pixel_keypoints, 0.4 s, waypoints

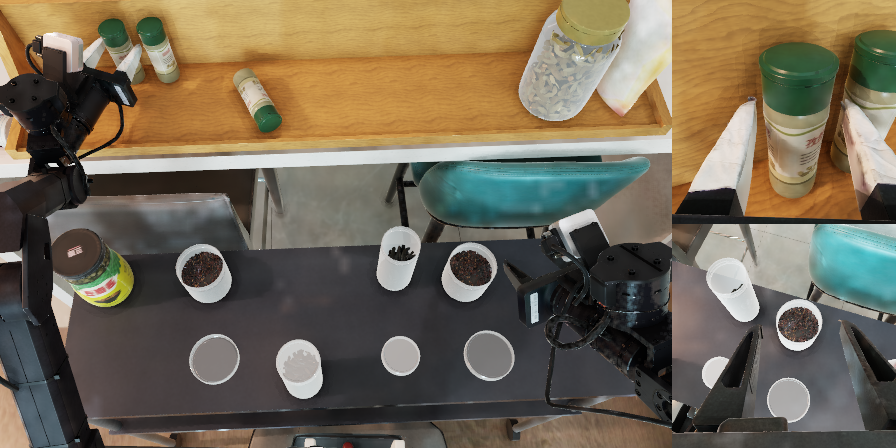R 238 45 691, -30 -41 86, 93 -34 16, 52. L -324 -264 835, 30 -86 40, 95 27 -14, 50. Camera 776, -1 -45 -89

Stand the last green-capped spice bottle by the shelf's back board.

R759634500664571500717538501 L244331502306247502261231504
